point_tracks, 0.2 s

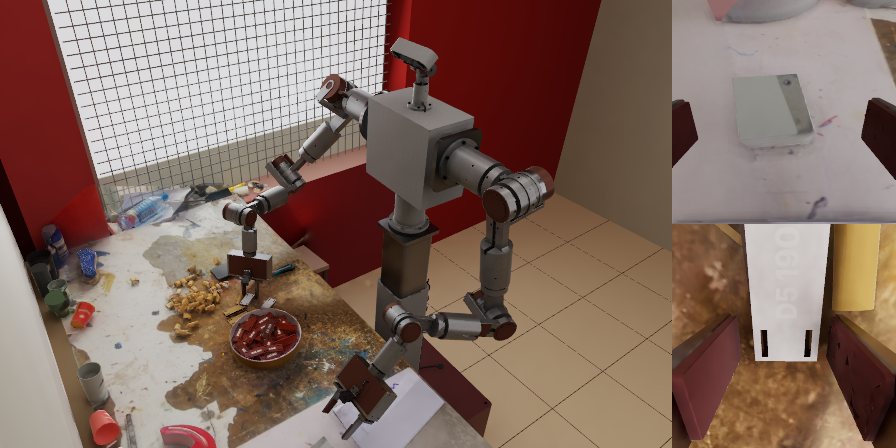R -308 250 1937, -5 92 40, -97 -13 20, 41. L 3 502 1366, -61 79 6, -53 -46 71, 84. Base. Camera 1316, 0 -83 -56
0: (249.9, 264.0, 1.889)
1: (258.5, 294.8, 1.931)
2: (242.6, 292.1, 1.943)
10: (366.2, 385.2, 1.358)
11: (326.8, 407.2, 1.403)
12: (348.5, 436.9, 1.329)
base: (0.000, 0.000, 0.000)

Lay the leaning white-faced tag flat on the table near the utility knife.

0: (249.9, 264.3, 1.890)
1: (258.7, 295.1, 1.932)
2: (242.4, 292.4, 1.944)
10: (366.3, 385.2, 1.358)
11: (326.8, 407.3, 1.402)
12: (348.6, 436.9, 1.329)
